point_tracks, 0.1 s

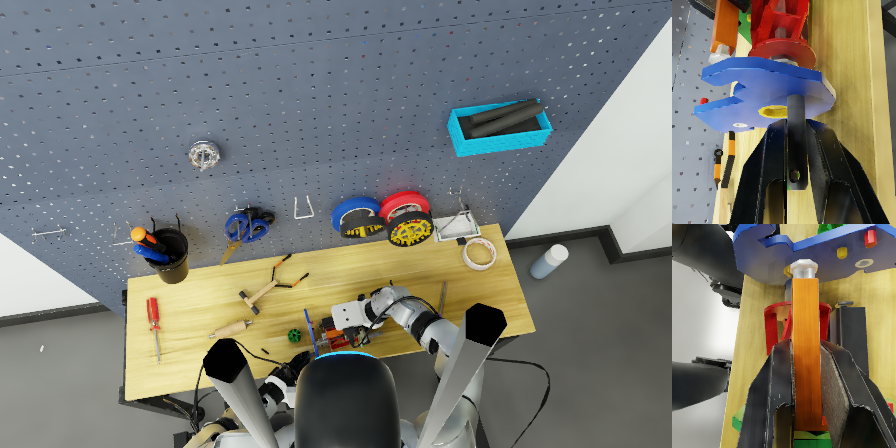R 16 238 1060, -61 51 61, -27 -86 44, 13. L -67 299 1069, 58 -51 64, 15 84 53, 10. Camera 1128, 1 -43 -90
0: (378.8, 309.8, 0.986)
1: (345.1, 338.2, 1.052)
2: (341.0, 324.1, 1.067)
10: (270.8, 396.4, 0.992)
11: (307.5, 361.5, 1.077)
12: (305.1, 352.4, 1.061)

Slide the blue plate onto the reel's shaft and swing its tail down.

0: (380.1, 309.9, 0.987)
1: (344.6, 335.0, 1.055)
2: (342.2, 326.4, 1.064)
10: (272.4, 396.4, 0.993)
11: (309.0, 360.4, 1.075)
12: (307.5, 354.3, 1.064)
